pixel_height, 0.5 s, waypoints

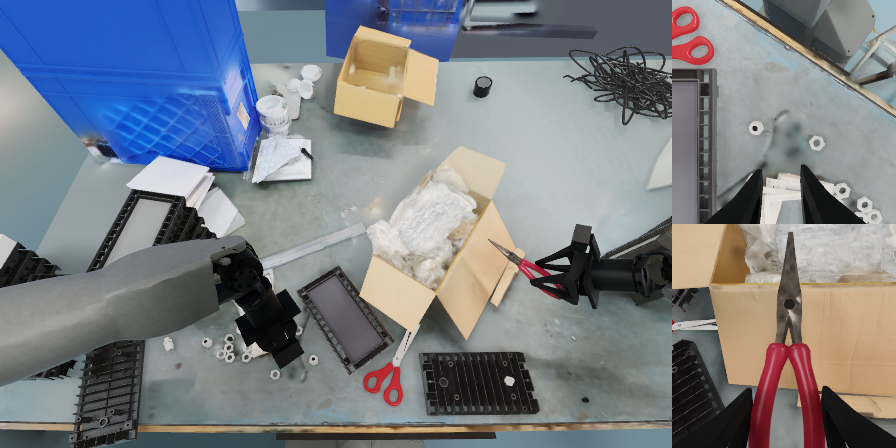R 402 609 268, -65 69 33, 53 10 84, 45. L -98 647 141, 25 90 -36, -83 0 -56, 23. Base. Head 0 58. Camera 819, 0 85 53, 100 0 0

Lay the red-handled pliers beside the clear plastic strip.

R515253234500500500493 L285345171500500500501 B500500500
